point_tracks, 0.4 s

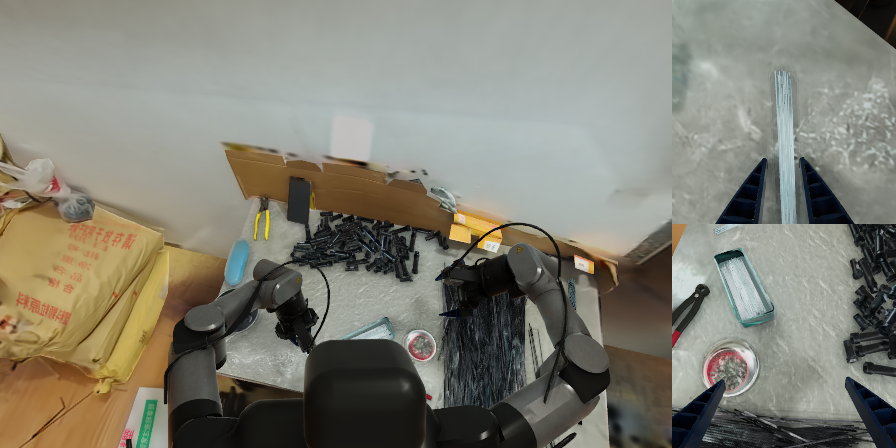R 292 199 1203, -60 39 70, 0 -87 49, 98. L -98 346 1289, 20 77 61, -87 42 -25, 25. Camera 1313, 2 -49 -87
0: (477.7, 283.2, 1.119)
1: (444.4, 317.0, 1.174)
2: (439.3, 276.4, 1.232)
10: (292.4, 315.1, 1.216)
11: (296.0, 344.8, 1.283)
12: (309.6, 337.4, 1.294)

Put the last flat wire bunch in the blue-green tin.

0: (477.7, 283.3, 1.119)
1: (444.3, 317.1, 1.174)
2: (439.3, 276.5, 1.232)
10: (292.4, 315.5, 1.217)
11: (299.7, 343.0, 1.288)
12: (305.7, 339.7, 1.293)
